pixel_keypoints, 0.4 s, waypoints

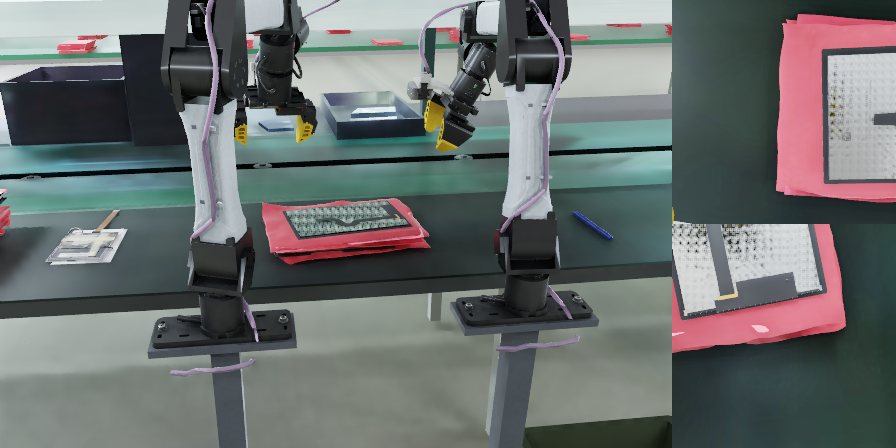R 197 -174 1233, -47 78 41, -10 -51 86, 94. L -116 -158 1137, -11 75 65, 97 -7 25, 93. Camera 522, 0 -92 -40

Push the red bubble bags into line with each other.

R633288499608386498593351502 L437273504468359504403365506
